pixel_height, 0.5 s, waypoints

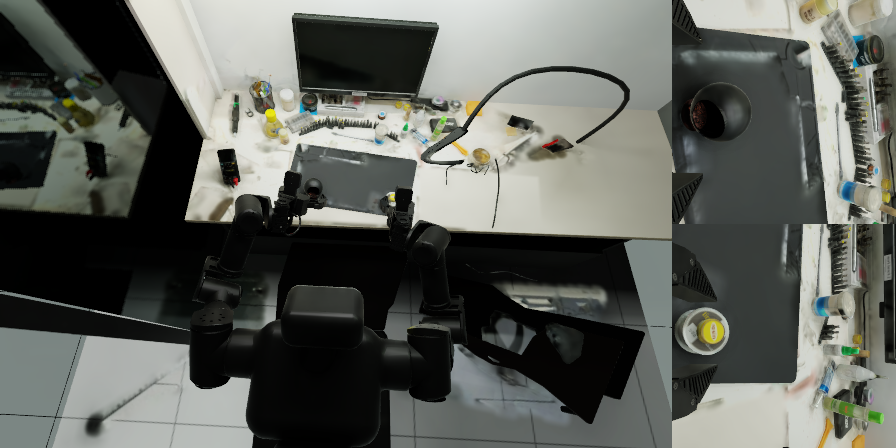R 230 1092 530, 7 66 75, 100 0 -9, 60. L -84 1087 561, 21 72 66, 95 0 -31, 108. Camera 1170, 1 93 37, 100 -2 0

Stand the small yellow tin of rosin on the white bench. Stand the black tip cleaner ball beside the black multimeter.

R395200077499501500499 L310191082500500500500
